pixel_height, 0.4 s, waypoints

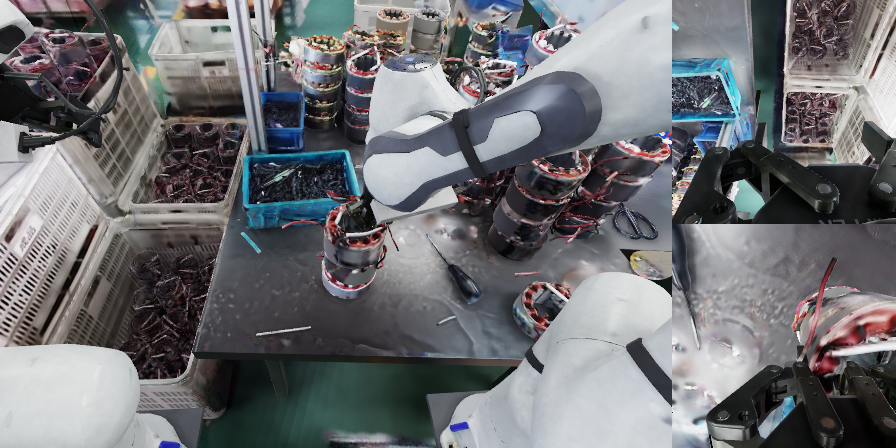R 99 553 458, 0 100 1, -94 0 -33, 24. L -384 337 431, 0 89 45, -100 4 -7, 88. Camera 719, 2 76 65, 100 -3 0

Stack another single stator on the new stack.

R375229167499499500476
